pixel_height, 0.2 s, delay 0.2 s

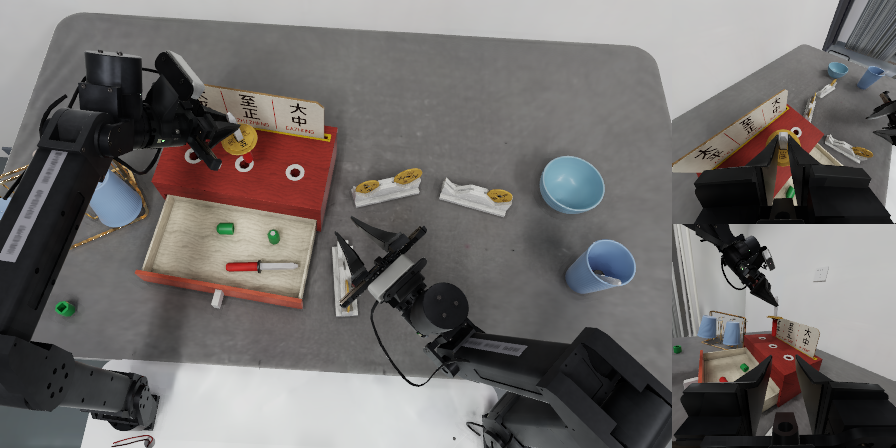R 36 688 274, -68 -7 73, 73 -15 66, 32. L -147 612 414, 66 60 46, 60 -6 -79, 10. Camera 876, 2 92 38, 100 -2 0

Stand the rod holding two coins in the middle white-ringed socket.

R349230188500500500502 L227123243500503508490
